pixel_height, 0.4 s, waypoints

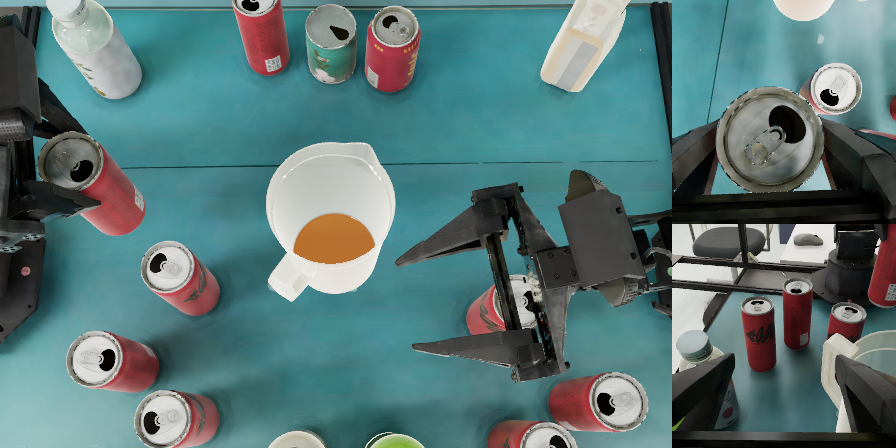R 61 537 92, -97 20 -16, -17 -1 99, 64. L -226 549 212, 55 83 11, 20 -1 -98, 54. Camera 807, -1 96 28, 100 1 0

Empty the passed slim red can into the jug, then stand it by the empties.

R419301271500500500501 L127198309500521497488
